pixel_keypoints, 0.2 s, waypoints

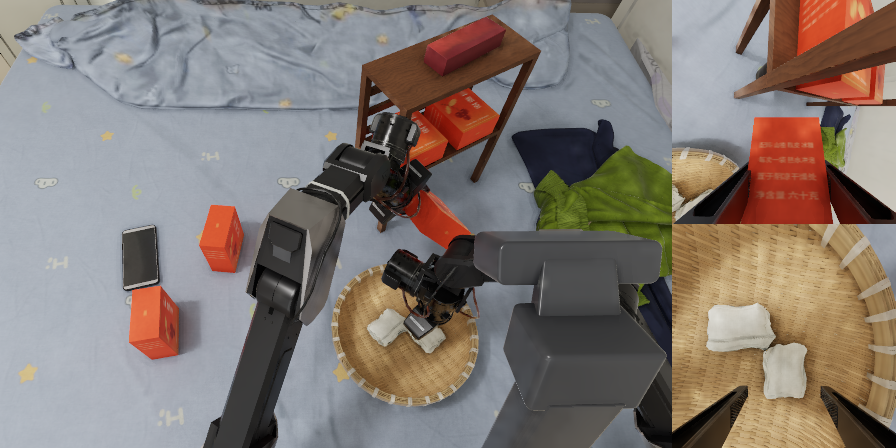R 180 193 835, 4 52 85, 78 -55 30, 62. L 147 -45 805, 52 13 85, 64 -71 -28, 49. Camera 876, 2 -53 -85

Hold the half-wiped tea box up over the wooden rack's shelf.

R609609471575663476612613484 L552444500583457507574472492
